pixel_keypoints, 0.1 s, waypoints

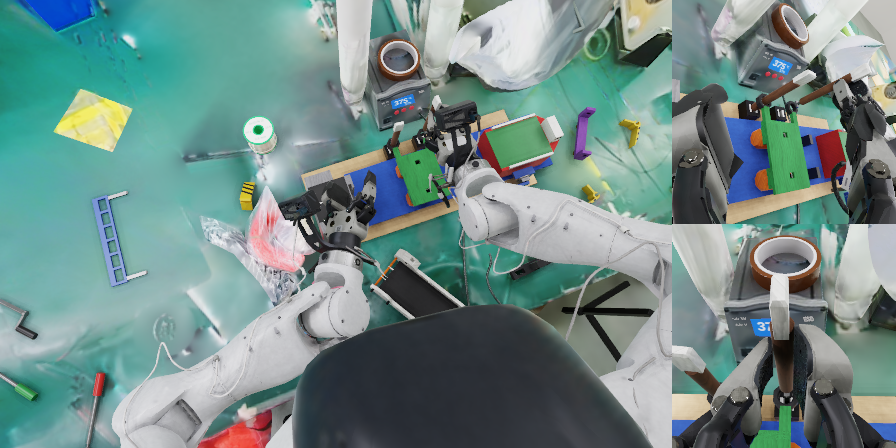R 198 -221 941, -33 -83 45, 94 -33 8, 13. L 34 -75 858, 15 -90 42, 69 -21 -69, 70. Camera 1044, 0 -22 -98

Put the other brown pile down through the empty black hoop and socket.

R626406503594342503602336502 L509528499537428498500449502
